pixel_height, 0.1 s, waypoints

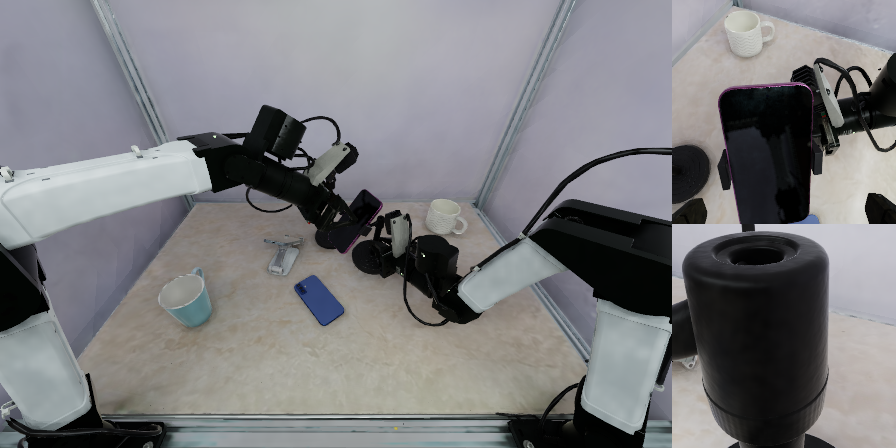R 103 452 472, -52 16 84, 85 1 52, 16. L 8 301 418, 74 61 29, 41 -6 -91, 91. Camera 575, 0 64 77, 100 0 0

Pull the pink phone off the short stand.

R378241124512499507484 L348217243497493510501
